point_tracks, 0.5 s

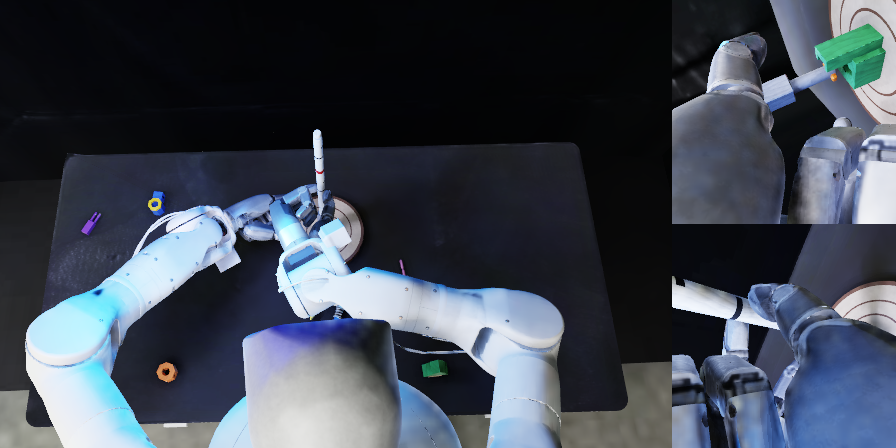R -28 -59 1095, 47 -70 54, 87 47 -15, 11, tips -42 -84 197, -42 -103 197, -26 -75 100, -5 -78 94, 13 -85 83. L -75 9 1225, 86 39 33, 2 -67 75, 78, tips -54 54 199, -55 144 199, -25 76 99, -4 79 94, 15 84 84. Camera 1231, -1 -36 -93
0: (287.2, 238.3, 1.031)
1: (313.6, 187.7, 1.097)
2: (328.3, 195.6, 1.093)
3: (-0.042, -0.084, 0.197)
4: (-0.042, -0.103, 0.197)
5: (-0.026, -0.075, 0.100)
6: (-0.005, -0.078, 0.094)
7: (0.013, -0.085, 0.083)
10: (245.9, 205.2, 1.185)
11: (300.7, 213.0, 1.261)
12: (297.7, 245.1, 1.188)
13: (-0.054, 0.054, 0.199)
14: (-0.055, 0.144, 0.199)
15: (-0.025, 0.076, 0.099)
16: (-0.004, 0.079, 0.094)
17: (0.015, 0.084, 0.084)

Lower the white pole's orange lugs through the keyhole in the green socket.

0: (291.2, 240.9, 1.037)
1: (316.2, 190.3, 1.104)
2: (325.9, 194.8, 1.101)
3: (-0.043, -0.084, 0.197)
10: (245.9, 205.3, 1.185)
11: (300.8, 212.8, 1.262)
12: (297.7, 245.5, 1.187)
